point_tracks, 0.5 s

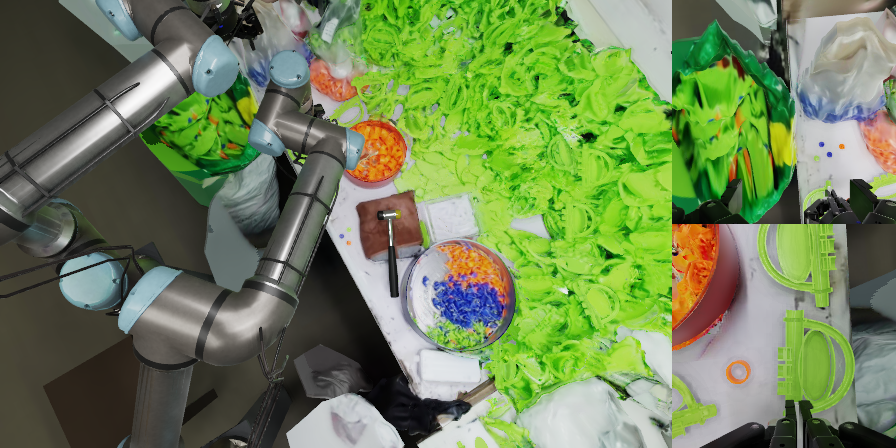R -89 -243 1142, 0 17 98, -91 41 -7, 6. L -218 -355 921, 0 18 98, 91 -40 8, 87. Camera 1121, 0 -17 -99
0: (297.9, 110.8, 1.024)
1: (306.4, 128.5, 1.143)
2: (297.1, 132.5, 1.141)
10: (217.1, 18.1, 0.803)
11: (255.8, 45.2, 0.925)
12: (208.2, 64.1, 0.917)

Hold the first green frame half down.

0: (298.8, 112.9, 1.036)
1: (306.0, 130.6, 1.155)
2: (299.0, 133.6, 1.154)
10: (217.2, 18.3, 0.803)
11: (255.9, 45.3, 0.926)
12: (208.1, 64.3, 0.917)
